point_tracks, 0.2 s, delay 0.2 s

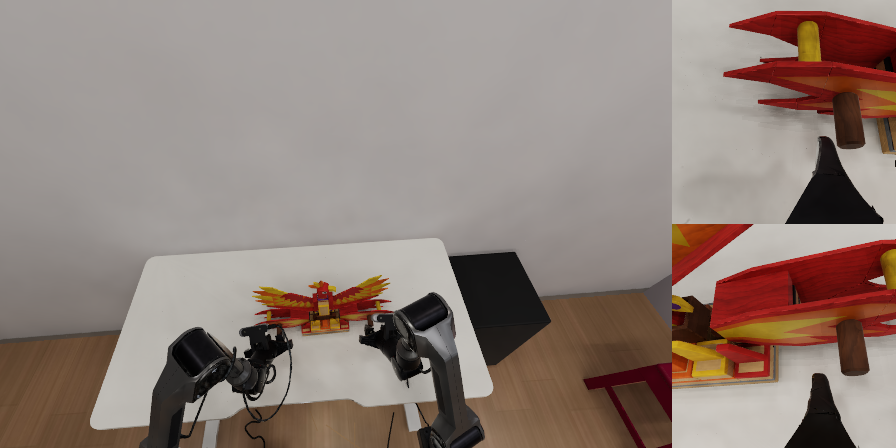R 121 330 1008, -25 -8 96, 96 7 26, 48. L -188 351 995, 12 -13 98, 96 -24 -15, 38. Camera 1073, -1 -63 -77
0: (390.2, 345.7, 0.892)
1: (364.4, 328.9, 0.999)
2: (384.4, 328.6, 1.017)
10: (262.4, 357.7, 0.877)
11: (284.4, 335.1, 0.991)
12: (267.0, 338.7, 0.999)

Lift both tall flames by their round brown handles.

0: (389.7, 344.2, 0.894)
1: (364.0, 327.2, 1.001)
2: (384.1, 326.9, 1.019)
10: (262.4, 357.6, 0.877)
11: (284.4, 335.1, 0.991)
12: (267.1, 338.6, 0.999)
